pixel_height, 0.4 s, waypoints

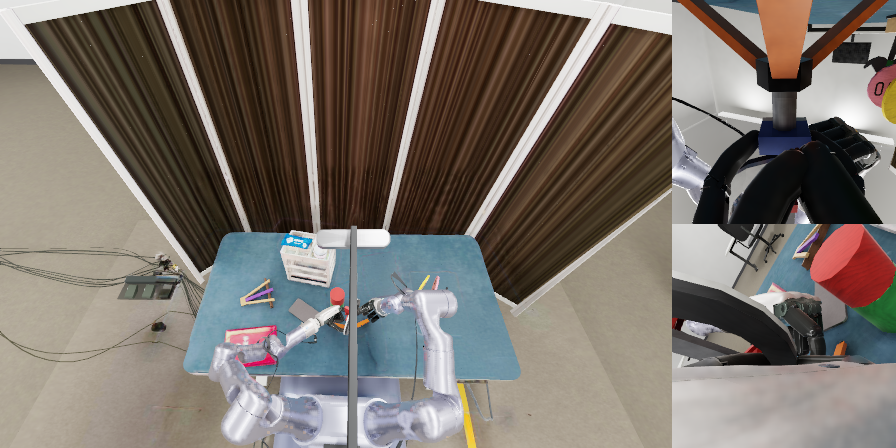R 79 1132 426, -94 33 -1, 27 79 55, 17, tips -12 98 109, -31 110 139, -31 74 86, -43 74 67, -58 71 57. L 57 1177 398, 91 0 -41, 41 -1 91, 37, tips 21 93 121, 45 121 143, 34 77 77, 47 83 63, 62 81 51. Camera 1289, 0 79 62, 100 0 0

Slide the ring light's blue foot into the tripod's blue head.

R355313157500500500483t500500500i500500500 L350325110499501500527t502495506i500512502
